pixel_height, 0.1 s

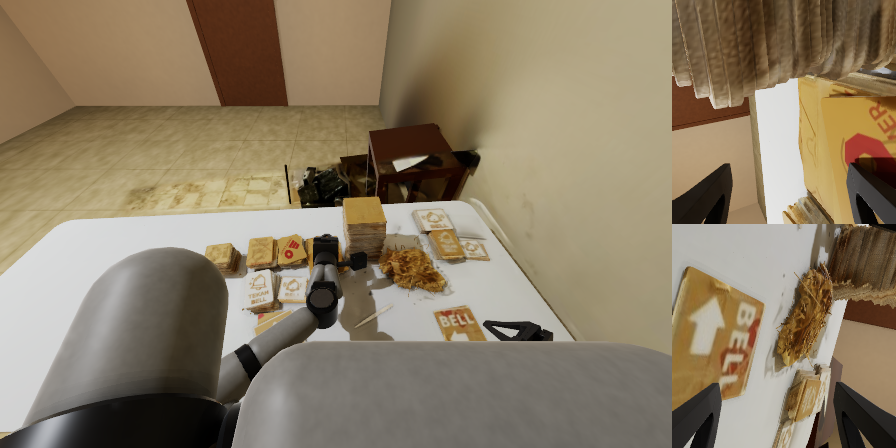R 324 521 173, -53 50 68, -31 -87 39, 59. L -27 556 444, 0 41 91, 0 91 -41, 60. Base. Camera 603, 0 72 69, 100 0 0

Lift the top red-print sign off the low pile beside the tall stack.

R491336082500500500501 L327245047500500500501 B500500500
